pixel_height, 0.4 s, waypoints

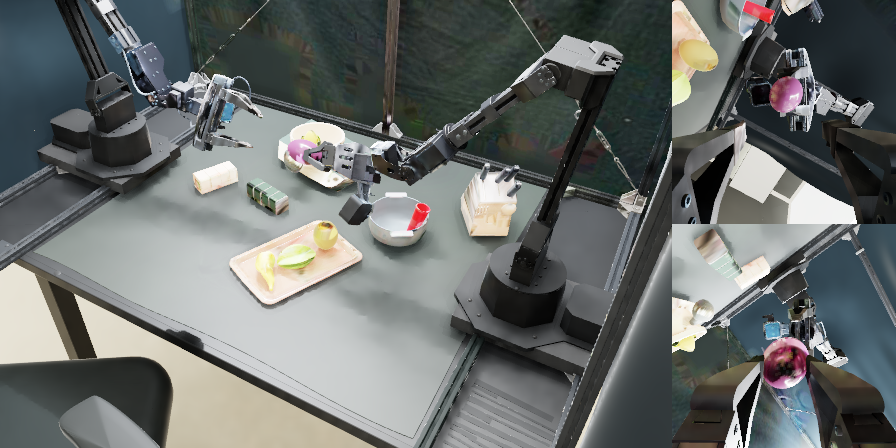R -48 617 982, -83 23 51, -54 -54 -64, 32. L -162 605 1054, 88 14 -46, 33 -87 37, 54. Camera 803, 0 62 78, 100 0 0

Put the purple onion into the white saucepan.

R299158180509496506468 L255141186496503499501
